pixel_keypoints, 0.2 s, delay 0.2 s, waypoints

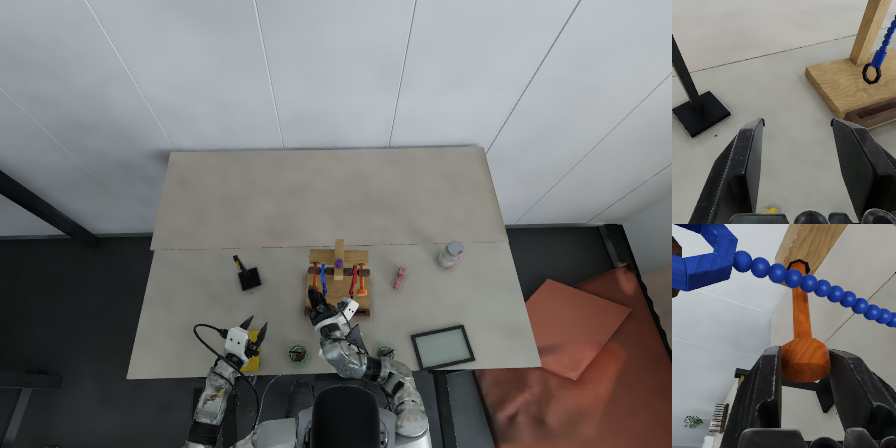R -60 177 938, -36 -74 57, 42 41 81, 24. L -206 264 952, 36 -62 70, 92 35 -17, 37. Camera 1104, 1 -44 -90

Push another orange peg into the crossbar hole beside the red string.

R493663501472595494483604506 L398707500434655499413640501
